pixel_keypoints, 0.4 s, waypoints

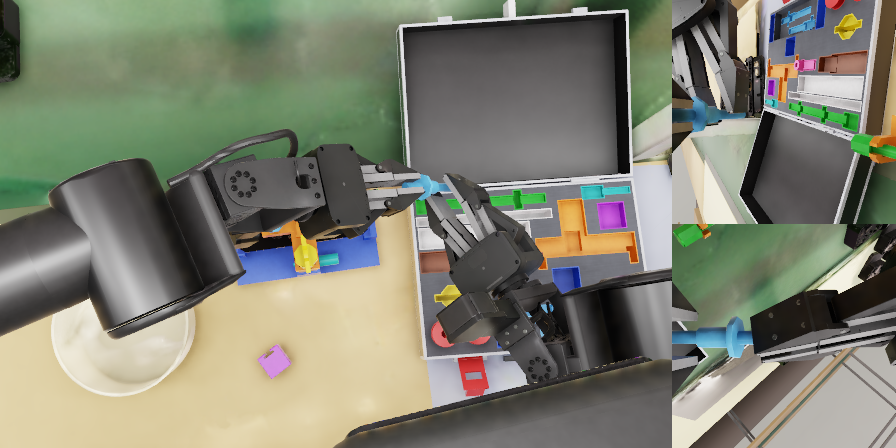R 125 -33 697, -46 -80 40, 58 -60 -55, 25. L 71 -39 648, 80 -9 59, -22 -96 15, 9. Camera 904, 0 -15 -99

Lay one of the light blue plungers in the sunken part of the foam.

R670588497603463487615447507 L473454500565430498570458500
